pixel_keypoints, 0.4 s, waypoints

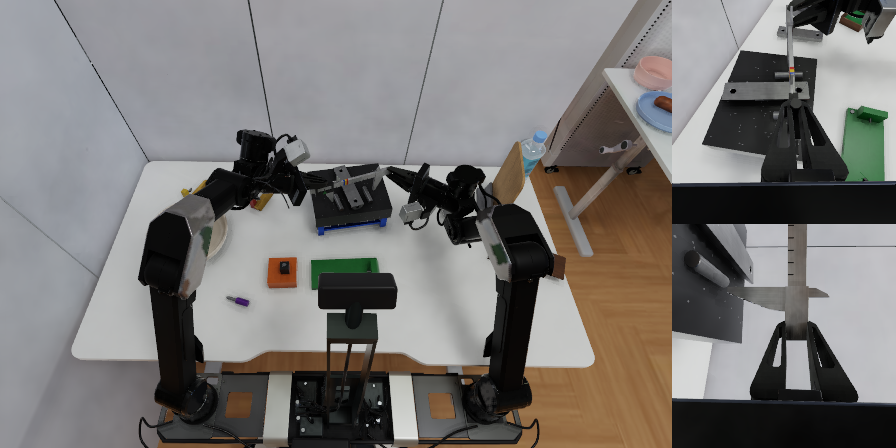R 136 -125 903, -85 -45 29, 1 -56 -83, 20. L -33 -97 854, 85 -2 52, 33 79 -52, 9. Camera 853, 1 -55 -83

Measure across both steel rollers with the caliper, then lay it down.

R599462516554435507555427525 L439443515488450518485440512
